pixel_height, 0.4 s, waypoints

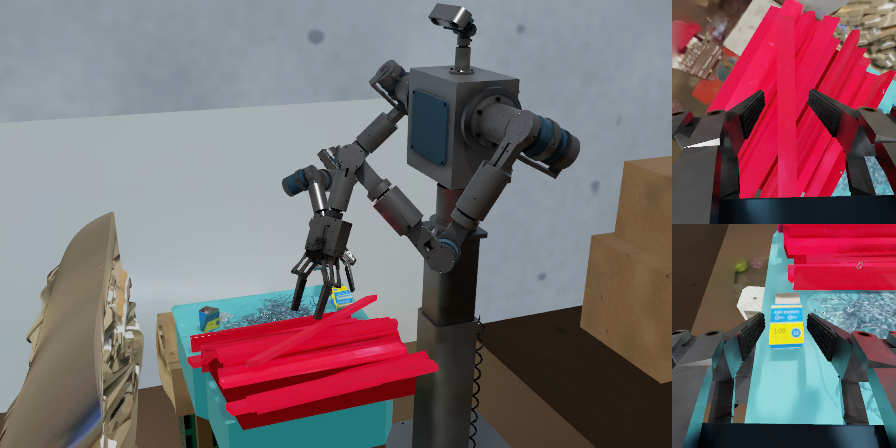R 14 858 1825, 23 73 -64, -94 -1 -34, 56. L -65 739 1461, -28 90 -34, -77 0 63, 58. Camera 908, 0 34 94, 100 0 0

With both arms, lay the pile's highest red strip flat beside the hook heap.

R350275145501542479502 L306311169500500500502
